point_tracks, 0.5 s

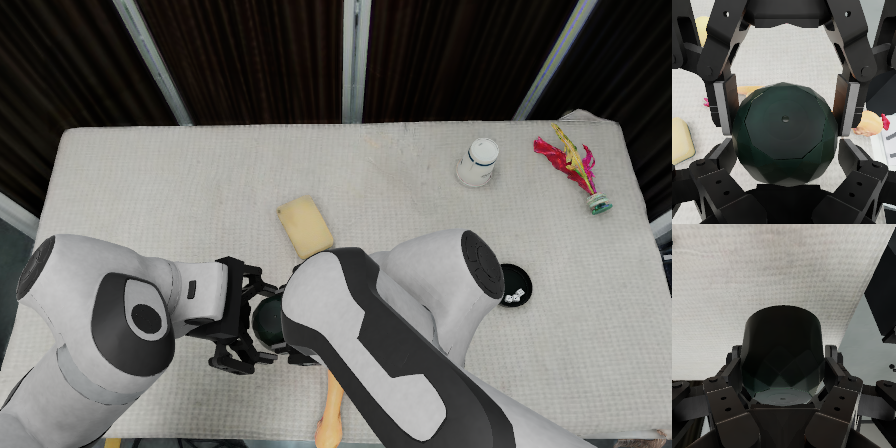R -73 133 685, -64 30 71, -2 92 -40, 66. L -93 147 715, 61 32 72, -1 92 -40, 85. Camera 886, 0 -40 -92
0: (339.0, 303.9, 0.601)
1: (285.2, 289.8, 0.703)
2: (281.6, 350.7, 0.668)
10: (206.3, 308.7, 0.628)
11: (270.1, 362.2, 0.694)
12: (274.9, 290.2, 0.736)

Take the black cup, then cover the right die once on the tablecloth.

0: (339.1, 303.9, 0.601)
1: (284.4, 303.6, 0.694)
2: (282.5, 336.0, 0.676)
10: (206.3, 307.8, 0.627)
11: (271.3, 346.3, 0.701)
12: (274.1, 303.1, 0.726)
